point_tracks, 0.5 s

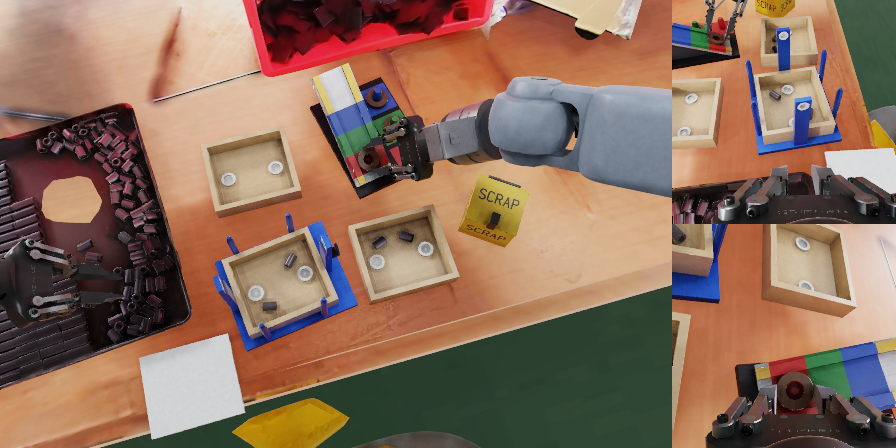R 55 -102 889, -58 5 81, -22 -97 -9, 34. L -267 76 683, 62 13 78, 23 91 -34, 22. Camera 837, 0 -35 -94
0: (424.9, 146.0, 0.792)
1: (374.4, 175.5, 0.892)
2: (367.1, 141.9, 0.887)
10: (8.0, 281.9, 0.590)
11: (115.9, 303.9, 0.676)
12: (112.5, 270.6, 0.690)

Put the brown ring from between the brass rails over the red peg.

0: (425.5, 145.2, 0.785)
1: (370.6, 159.6, 0.882)
2: (369.7, 146.7, 0.881)
10: (7.9, 281.9, 0.590)
11: (115.9, 304.5, 0.675)
12: (112.4, 270.2, 0.690)
